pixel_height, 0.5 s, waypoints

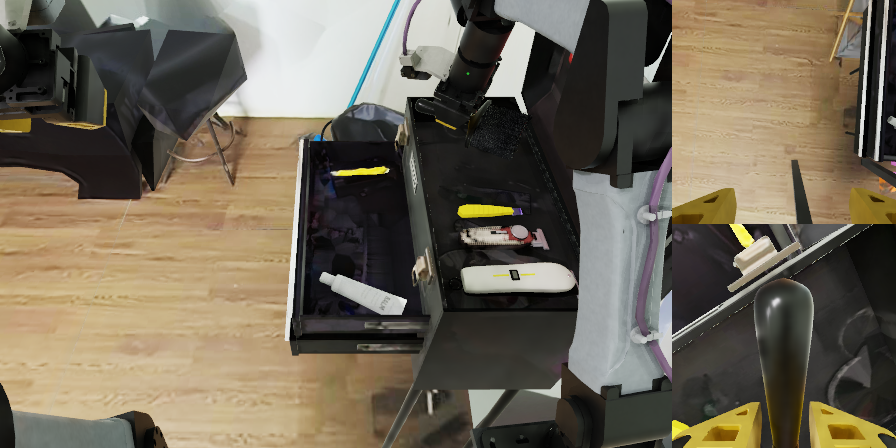R 190 456 594, -4 97 24, 50 -19 85, 20. L -259 257 331, -4 90 44, 100 0 8, 52. Camera 563, 0 78 62, 100 0 0

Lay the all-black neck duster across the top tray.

R464111087502444501488 L054117305500500500501
